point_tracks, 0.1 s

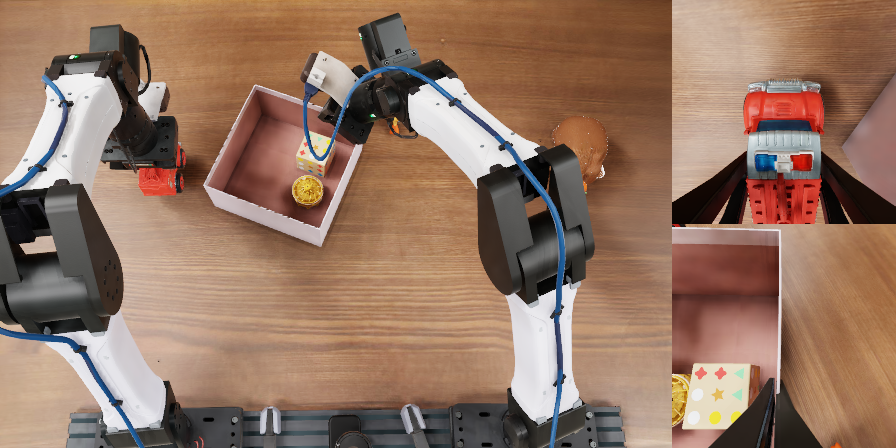R -15 -172 905, -60 2 80, 37 -88 30, 3. L -274 -94 870, -2 28 96, 100 -2 2, 48. Camera 884, 1 -31 -95
0: (376.4, 101.0, 0.809)
1: (323.8, 121.4, 0.902)
2: (329.2, 109.5, 0.908)
10: (130.5, 127.9, 0.755)
11: (178.7, 162.1, 0.871)
12: (134.0, 163.1, 0.869)

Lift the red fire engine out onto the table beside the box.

0: (376.5, 103.3, 0.813)
1: (324.7, 123.6, 0.906)
2: (329.5, 113.4, 0.912)
10: (132.2, 133.0, 0.765)
11: (165.4, 168.4, 0.880)
12: (150.6, 168.7, 0.879)
